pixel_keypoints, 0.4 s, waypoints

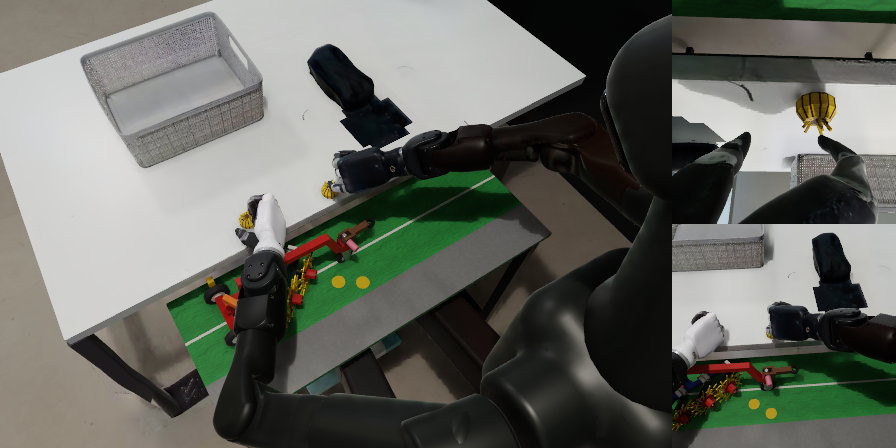R 16 -99 1066, -39 -11 91, -83 47 -30, 55, tips 1 78 170, -1 147 184, -14 93 121, -32 100 124, -51 106 119. L -179 -8 1047, -72 -14 68, 56 -70 45, 54, tips -4 88 165, -5 160 169, 12 111 112, 28 109 113, 48 110 110. Camera 882, 0 -55 -84

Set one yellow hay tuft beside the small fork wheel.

R533433500523417501492443499t500500500i500500500 L451506502416488489409498512t500507499i500493500m500500500r500500500l500500500
